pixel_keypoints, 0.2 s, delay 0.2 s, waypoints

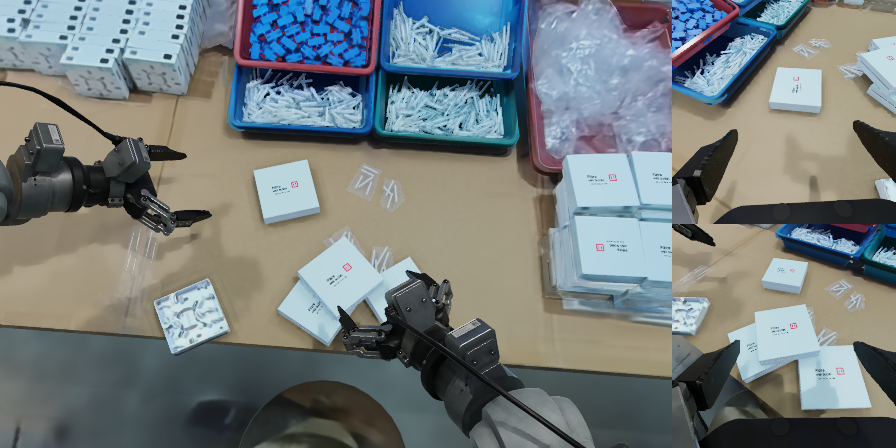R 47 85 779, -40 -36 84, 87 -44 22, 100. L -196 -55 866, 72 -4 69, 42 81 -40, 100. Camera 852, 0 -43 -90

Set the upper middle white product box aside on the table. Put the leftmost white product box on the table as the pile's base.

R572644527487619524561550526 L327420525411485524389385524
